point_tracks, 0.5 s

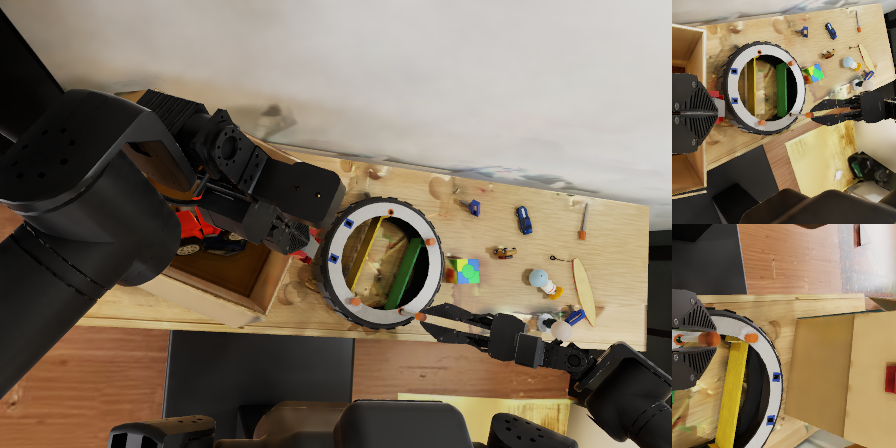R 179 183 910, -86 -13 50, 23 -96 14, 15. L -51 16 610, 27 31 91, -40 90 -18, 0. Camera 1019, 28 -7 -96
0: (493.0, 334.3, 0.851)
1: (427.4, 327.9, 0.908)
2: (431.0, 310.0, 0.913)
10: (256.7, 204.6, 0.501)
11: (293.0, 243.6, 0.608)
12: (299.5, 229.6, 0.612)

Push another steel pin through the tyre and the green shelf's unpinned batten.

0: (490.2, 333.7, 0.860)
1: (425.6, 326.3, 0.918)
2: (429.0, 310.2, 0.922)
10: (256.8, 204.6, 0.501)
11: (293.2, 243.4, 0.608)
12: (299.7, 229.4, 0.612)
